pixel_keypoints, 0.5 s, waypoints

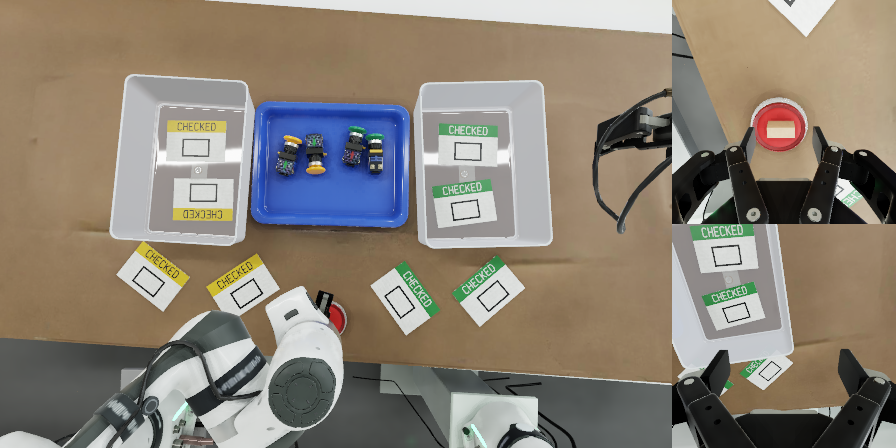R 391 -94 487, 5 9 100, 99 12 -6, 88. L -35 190 719, 0 5 100, 28 -96 5, 62. Camera 805, 0 -6 -100

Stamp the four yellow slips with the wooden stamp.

L486668548495615540483677539
